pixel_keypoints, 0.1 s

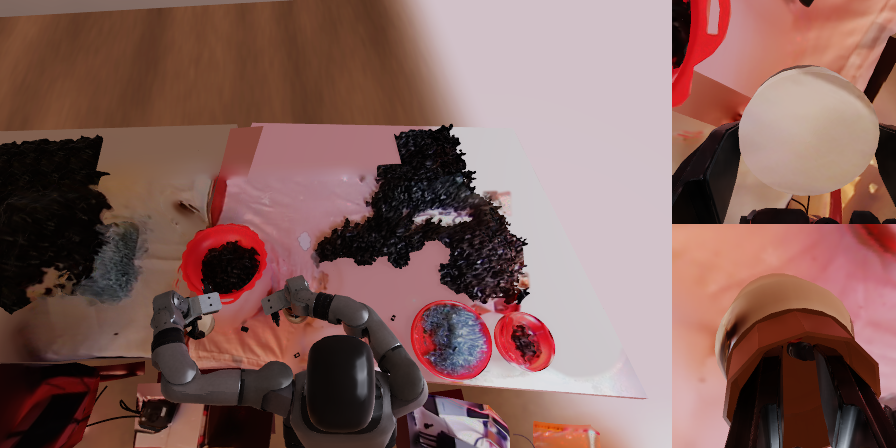R -119 227 1152, -12 40 91, -37 -87 33, 17. L -355 257 1045, 13 47 87, 32 82 -48, 69. Camera 1175, 1 -51 -86

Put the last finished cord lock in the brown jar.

R460599474461622477458608475 L345626500368659510365633491
